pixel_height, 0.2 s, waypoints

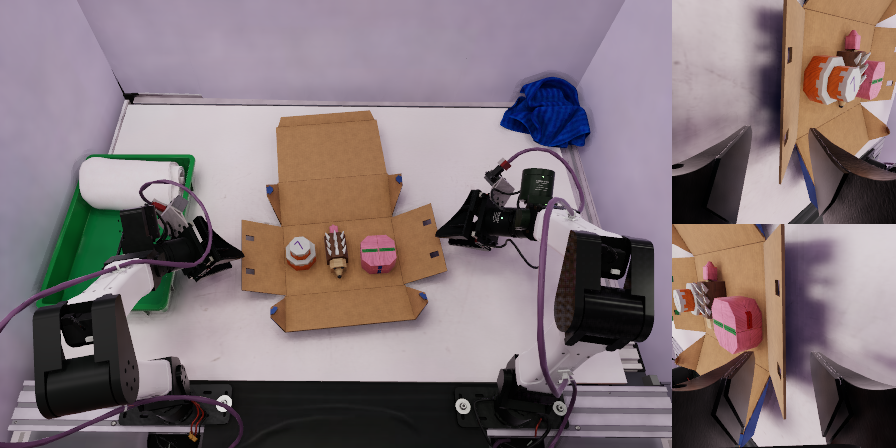R 232 876 508, -69 58 44, 67 74 7, 47. L -217 878 455, 58 58 57, 66 -75 9, 47. Camera 943, 0 85 52, 100 0 0

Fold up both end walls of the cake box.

R441238056498497502501 L237258056500502502499
